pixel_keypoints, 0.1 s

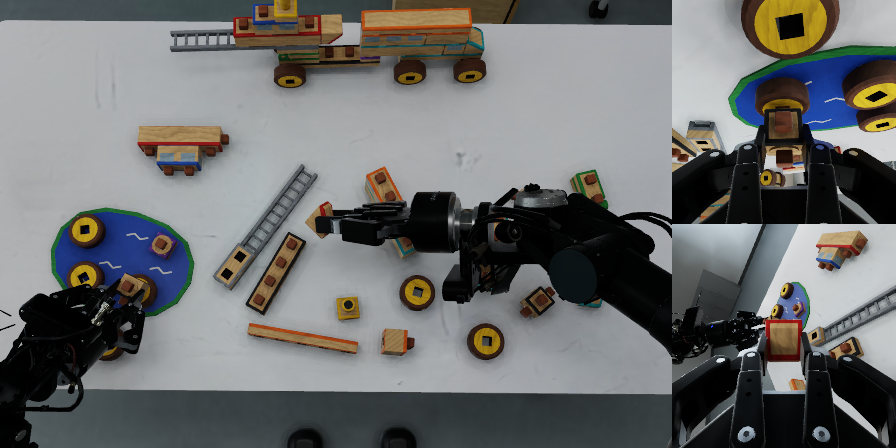R -8 -3 872, -94 -1 35, 34 -23 91, 31. L -296 98 956, 26 -41 87, -90 -43 7, 32. Camera 1005, 0 -26 -97

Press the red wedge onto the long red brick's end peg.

R584497500490499517496494484 L243676505287603504300612507
